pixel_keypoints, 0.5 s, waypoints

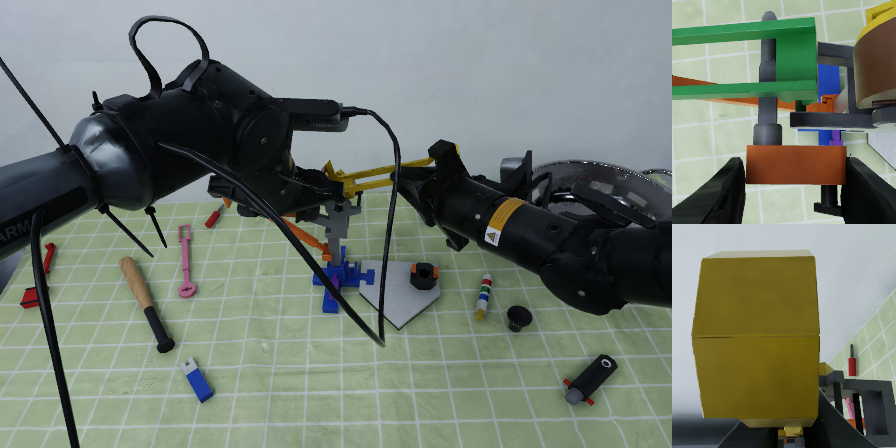R 86 -53 506, -59 -38 71, 31 71 64, 9. L -57 -19 511, 9 27 96, 99 6 -11, 40. Camera 547, -7 -71 -70

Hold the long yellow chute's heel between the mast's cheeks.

R654489500567426506571445495 L439424505469482508453481499
